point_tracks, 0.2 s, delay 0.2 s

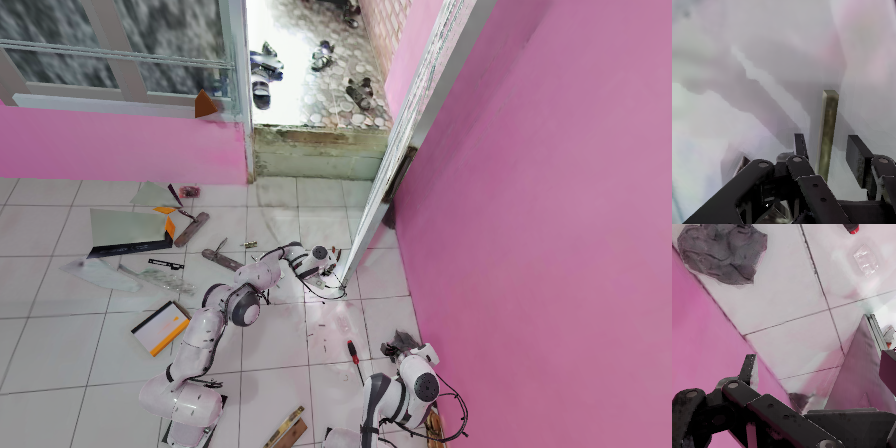R 231 460 1162, -3 9 100, -96 -28 0, 87. L -102 265 1684, -10 41 91, -92 -39 8, 35. Camera 1565, 17 -54 -83
0: (406.4, 359.0, 1.043)
1: (412.1, 352.1, 1.162)
2: (384.3, 344.0, 1.162)
10: (318.0, 266.9, 1.575)
11: (312.3, 271.2, 1.686)
12: (321.7, 275.4, 1.681)

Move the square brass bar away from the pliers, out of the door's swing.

10: (318.0, 267.0, 1.576)
11: (315.4, 272.5, 1.686)
12: (318.8, 274.0, 1.684)
